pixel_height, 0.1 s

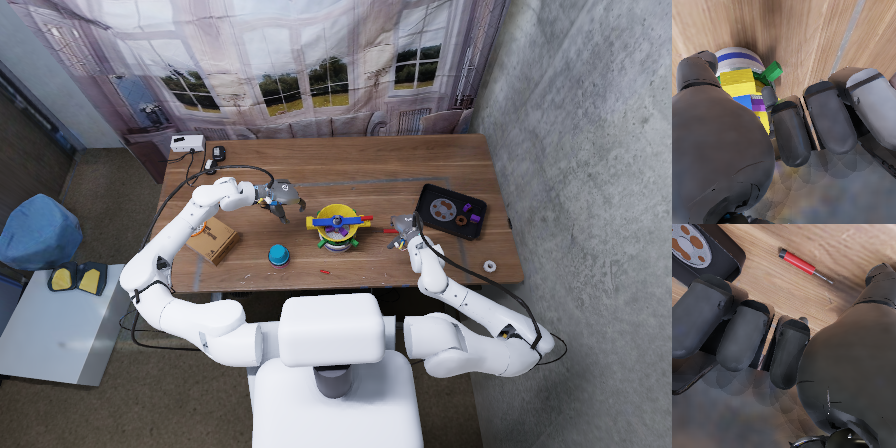R 194 1162 546, 1 100 2, -17 2 -99, 73, tips -61 -127 231, -58 -216 232, -17 -148 130, 6 -146 128, 25 -145 122. L -163 1137 622, -10 99 6, 67 2 74, 53, tips -84 135 220, -85 199 220, -37 148 124, -17 150 123, 3 155 118. Camera 1335, -1 89 46, 100 1 0

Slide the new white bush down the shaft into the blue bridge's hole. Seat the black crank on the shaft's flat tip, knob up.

R403240160499511500496t501499500i500501500m500500500r500500500 L288211182503490504503t500500500i500499500m500500500r500500500
